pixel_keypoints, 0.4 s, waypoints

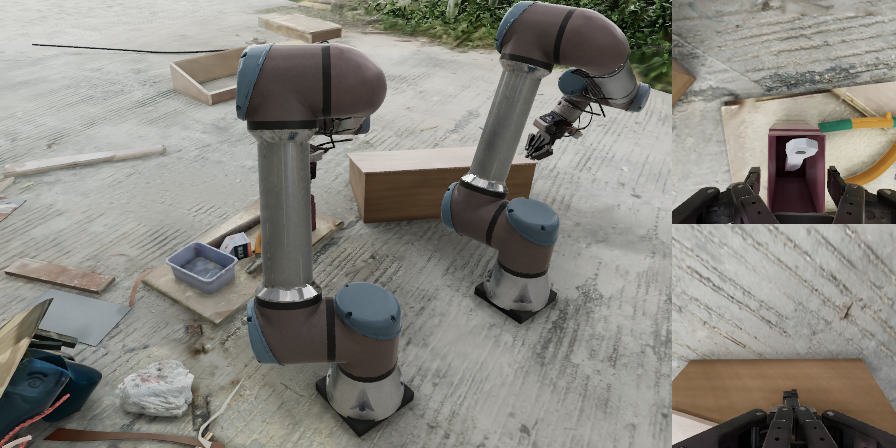R 594 -192 1654, -50 75 43, 10 54 -83, 0. L -110 -74 1463, 0 84 54, -66 40 -63, 67. Camera 845, 1 -84 -54

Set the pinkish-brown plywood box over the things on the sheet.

R713362500685406502690412498 L460364473448431482478415475
